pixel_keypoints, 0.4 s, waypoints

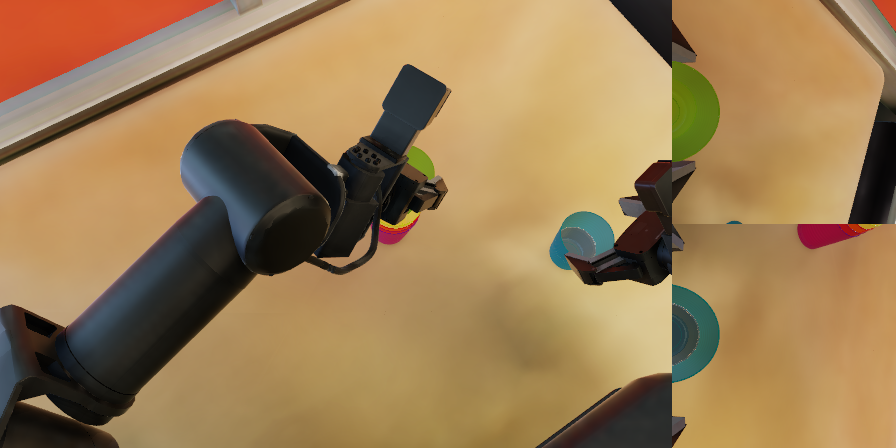R 345 10 822, -44 -18 88, 73 -64 24, 107. L 84 -67 722, 38 -23 90, 81 54 -21, 73. Camera 868, 0 -34 -94

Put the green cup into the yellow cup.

R831539501721554502778469500 L536458550594457544539406540
